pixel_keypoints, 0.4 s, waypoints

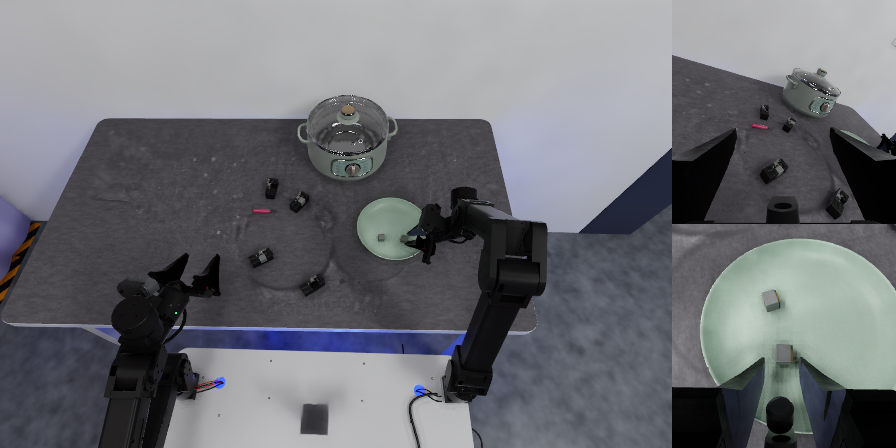R 202 41 1025, -60 22 77, 31 -82 49, 31. L -287 76 797, 31 -74 60, 89 0 -47, 88. Camera 926, -1 -52 -86

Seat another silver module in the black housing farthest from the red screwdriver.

R610508501573529506575516496 L332627500
